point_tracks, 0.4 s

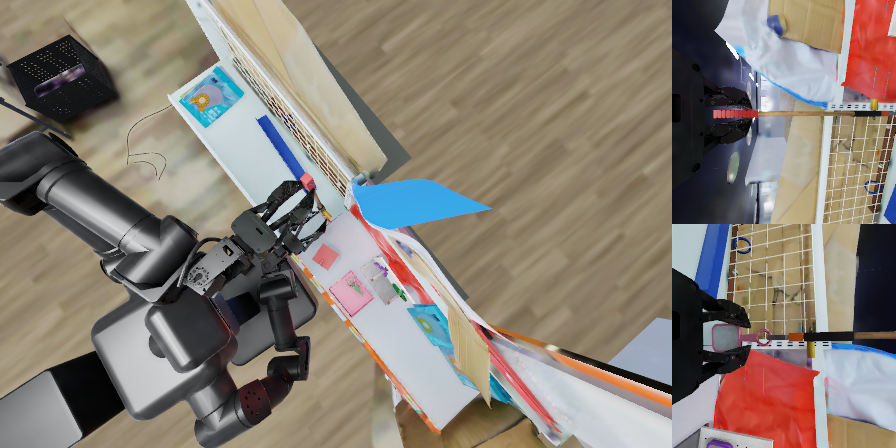R -51 -26 1028, 71 -68 17, 70 71 -8, 36. L -57 -73 574, 66 -67 34, -73 -67 9, 16. Camera 1194, 0 -12 -99
0: (297.4, 239.8, 1.007)
1: (316.4, 211.3, 1.030)
2: (327.2, 222.2, 1.026)
10: (263.6, 228.2, 0.533)
11: (301.6, 182.1, 0.576)
12: (314.3, 193.8, 0.573)

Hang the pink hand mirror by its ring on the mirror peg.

0: (299.2, 238.2, 1.009)
1: (317.9, 209.7, 1.032)
2: (328.8, 220.6, 1.027)
10: (263.7, 228.2, 0.533)
11: (304.4, 184.7, 0.575)
12: (311.6, 191.2, 0.573)
